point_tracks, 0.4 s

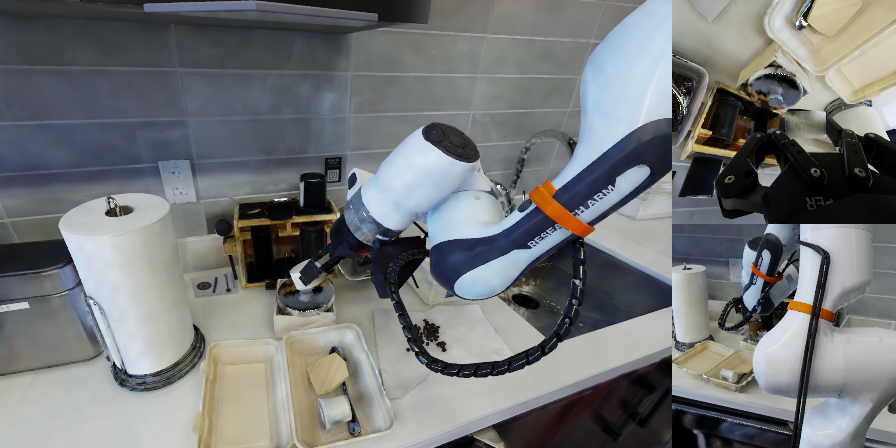R -37 87 605, -50 53 68, -59 37 -72, 59. Camera 550, 3 -89 -46
0: (350.9, 238.7, 0.523)
1: (329.0, 261.6, 0.633)
2: (302.2, 281.7, 0.576)

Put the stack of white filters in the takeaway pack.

0: (364.9, 279.6, 0.494)
1: (332.7, 303.4, 0.588)
2: (319.4, 315.6, 0.559)
